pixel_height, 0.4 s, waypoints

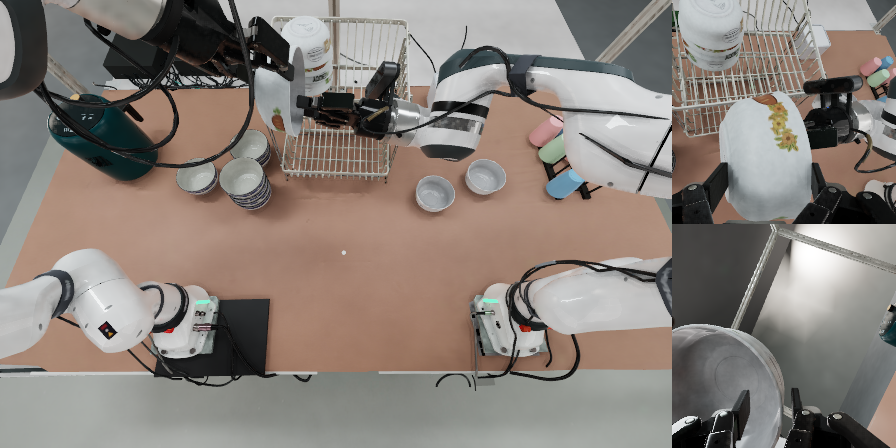R -73 397 399, -97 -23 2, -20 89 41, 39. L -105 293 355, 44 82 37, 89 -35 -30, 73. Camera 936, -1 93 36, 100 2 0

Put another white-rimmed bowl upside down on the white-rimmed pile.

R372134475500497469501 L215088641488527528460
